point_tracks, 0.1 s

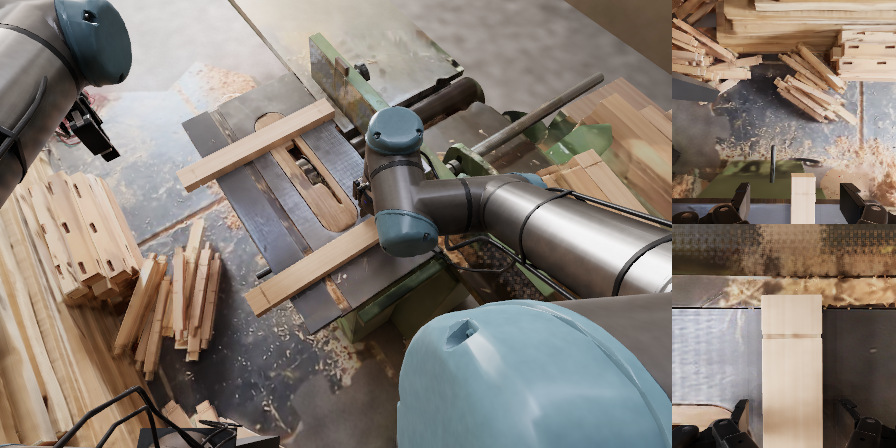R 82 8 815, 1 44 90, 55 75 -37, 75. L -372 -135 643, 1 44 90, -56 -74 37, 75. Camera 755, -1 -44 -90
0: (382.0, 199.0, 0.707)
1: (362.9, 210.9, 0.833)
2: (390.3, 246.1, 0.798)
10: (56.2, 82.5, 0.536)
11: (93.8, 120.4, 0.661)
12: (114.0, 159.6, 0.626)

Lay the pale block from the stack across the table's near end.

0: (382.4, 196.4, 0.699)
1: (363.1, 208.9, 0.824)
2: (390.8, 244.4, 0.789)
10: (56.1, 82.4, 0.536)
11: (93.7, 120.2, 0.661)
12: (113.9, 159.5, 0.625)
